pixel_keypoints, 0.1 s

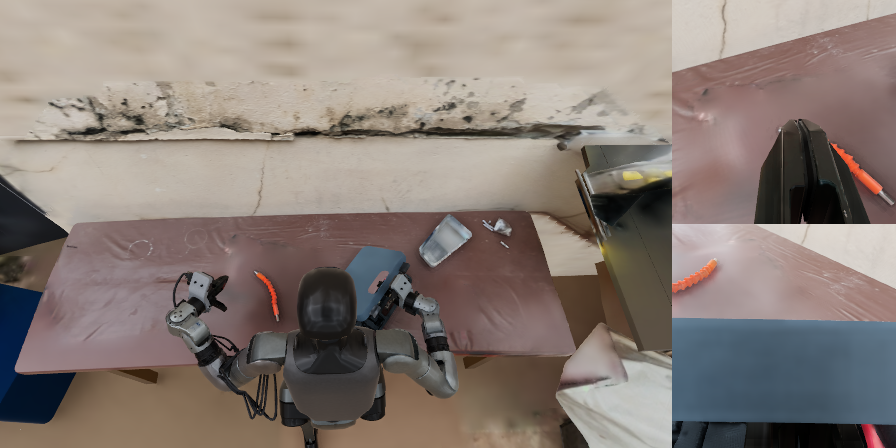R 121 182 1092, -81 -33 49, 56 -69 45, 0. L -311 154 1014, 43 -50 75, 89 40 -24, 0. Camera 1139, 2 -52 -86

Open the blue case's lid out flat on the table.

R561597486525576488528569488 L359625500
